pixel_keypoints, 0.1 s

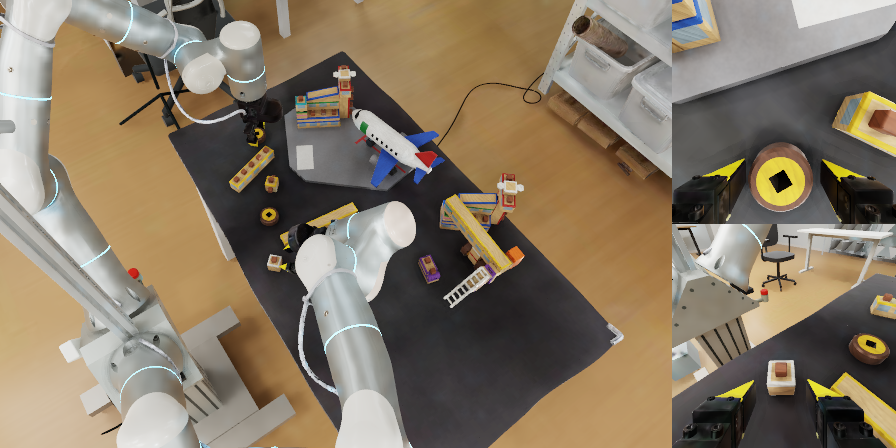R -123 89 1343, -70 24 67, 19 -85 50, 46. L -239 -268 1591, -1 50 87, -20 85 -49, 65. Camera 1260, 0 -50 -87

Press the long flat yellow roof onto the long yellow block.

R484538500449572499455534501 L415314482416375482425338484
